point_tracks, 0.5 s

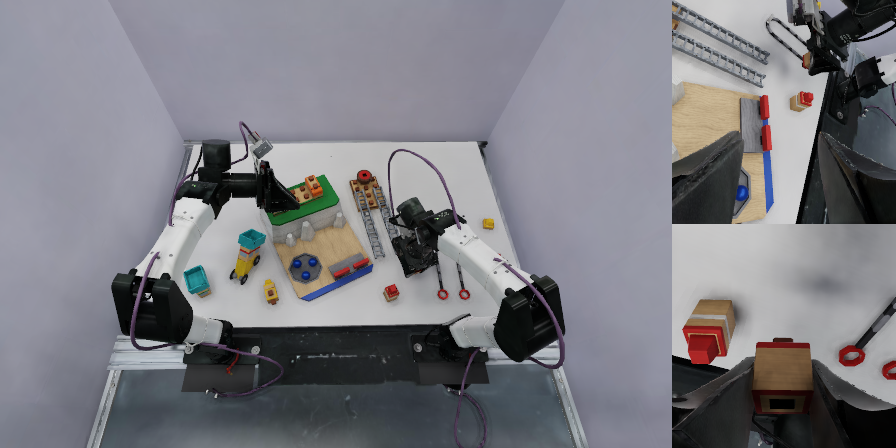R 213 126 924, -7 37 93, 93 -31 20, 31. L -104 -60 816, 95 -4 31, 30 36 -88, 54. Camera 950, 1 -51 -86
0: (427.4, 257.7, 0.813)
1: (405.0, 272.9, 0.919)
2: (421.3, 266.6, 0.929)
10: (242.2, 200.1, 0.779)
11: (296.2, 204.1, 0.783)
12: (290.6, 195.1, 0.849)

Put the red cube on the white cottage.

0: (427.8, 257.1, 0.766)
1: (400.4, 261.6, 0.878)
2: (411.8, 254.7, 0.887)
10: (266.4, 220.0, 0.774)
11: (320.1, 221.3, 0.763)
12: (315.6, 218.0, 0.834)
